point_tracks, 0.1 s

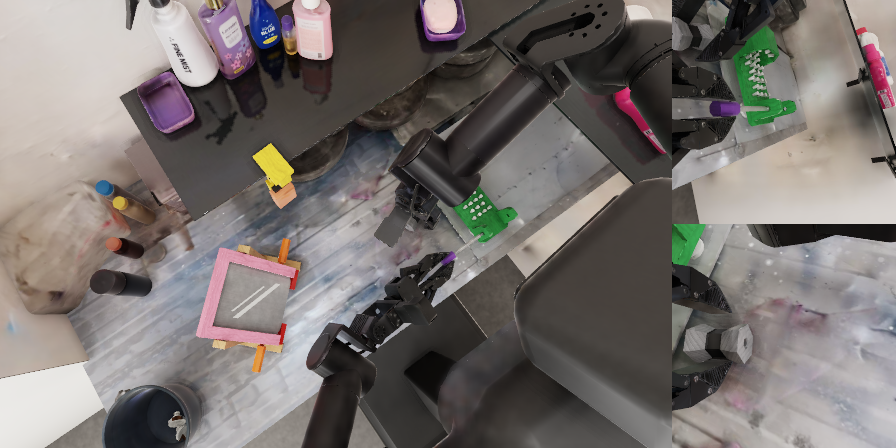R 201 -17 959, 19 26 95, -79 -53 30, 54. L 250 84 888, 74 -52 43, 55 83 8, 18. Camera 950, 0 -22 -98
0: (417.4, 202.4, 0.846)
1: (429.8, 225.3, 0.948)
2: (404.2, 209.5, 0.971)
10: (410.7, 291.7, 0.837)
11: (449.2, 267.3, 0.890)
12: (440.6, 253.7, 0.887)

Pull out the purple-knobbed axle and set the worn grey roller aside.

0: (417.6, 199.1, 0.826)
1: (430.4, 223.0, 0.928)
2: (403.9, 206.7, 0.951)
10: (410.6, 291.8, 0.837)
11: (447.1, 264.1, 0.889)
12: (442.6, 256.9, 0.887)
